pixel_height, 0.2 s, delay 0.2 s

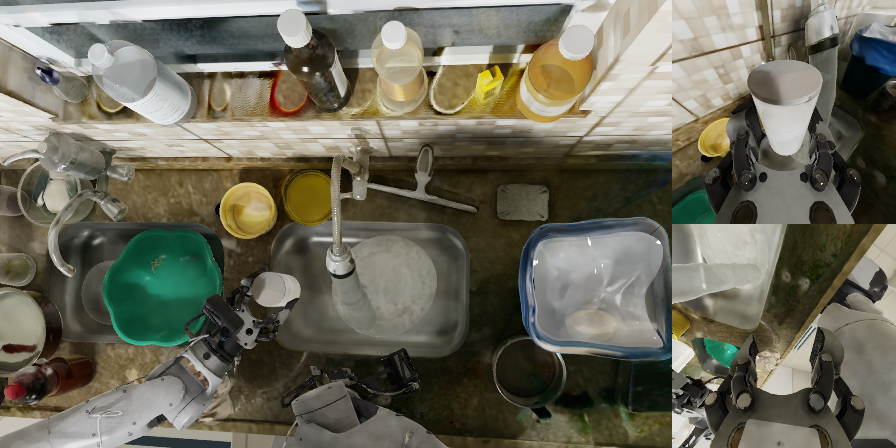R -148 1099 -192, 1 100 0, 40 0 -92, 75. L -274 1070 -9, 67 16 73, 74 -1 -68, 62. Camera 1290, -16 98 9, 99 16 0

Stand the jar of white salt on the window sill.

R355395191500500500501 L272264271504492500460
